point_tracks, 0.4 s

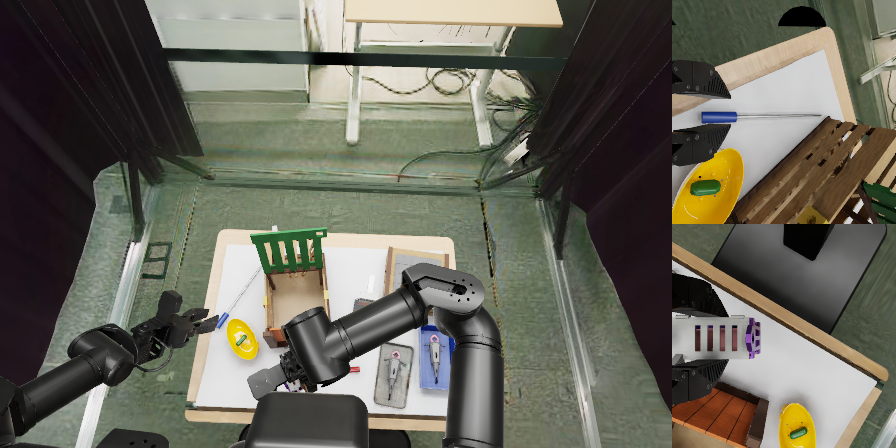R -81 371 1056, -7 50 86, -48 -77 41, 45. L -365 269 1241, 35 -4 94, 86 41 -30, 30. Camera 1292, 0 -47 -88
0: (303.3, 364.2, 0.953)
1: (308.9, 387.2, 1.043)
2: (297.1, 363.0, 1.069)
10: (181.4, 327.9, 1.129)
11: (216.5, 321.2, 1.233)
12: (203.1, 312.9, 1.249)

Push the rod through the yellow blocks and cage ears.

0: (303.3, 364.1, 0.953)
1: (304.8, 378.7, 1.052)
2: (301.1, 371.2, 1.060)
10: (180.0, 333.2, 1.131)
11: (215.4, 326.4, 1.236)
12: (201.8, 318.0, 1.251)
